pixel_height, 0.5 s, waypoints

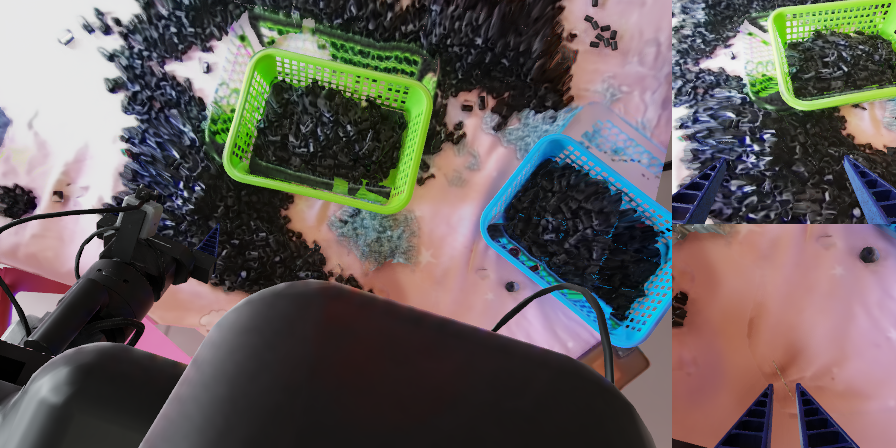R 181 986 -75, 2 86 50, 100 -1 -4, 20. L -216 884 153, 30 64 71, 92 -1 -38, 99. Camera 1035, 0 99 16, 100 0 0

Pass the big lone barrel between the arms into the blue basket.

R457379069500501501509 L091216124481478506455
